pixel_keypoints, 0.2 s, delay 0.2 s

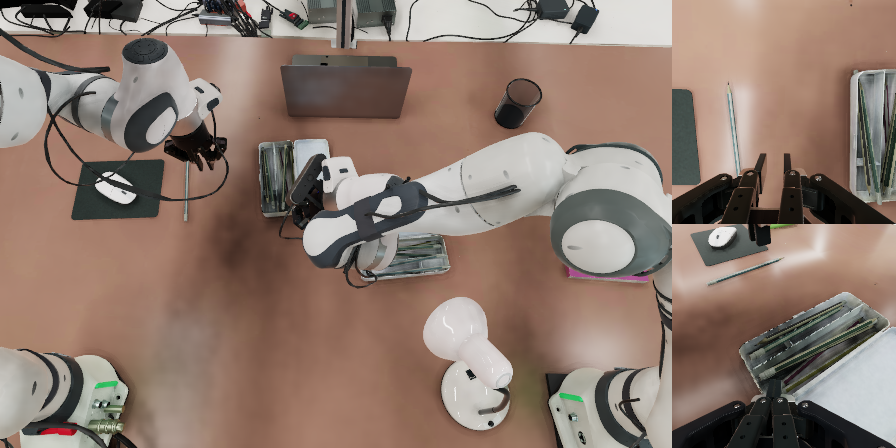R -100 -45 1029, -61 0 79, 45 -82 35, 1. L -303 -140 1002, 0 39 92, 100 -5 2, 20. Camera 965, 1 -39 -92

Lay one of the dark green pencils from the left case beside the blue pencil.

R490472501459479502462473500 L392359508413404507393405506
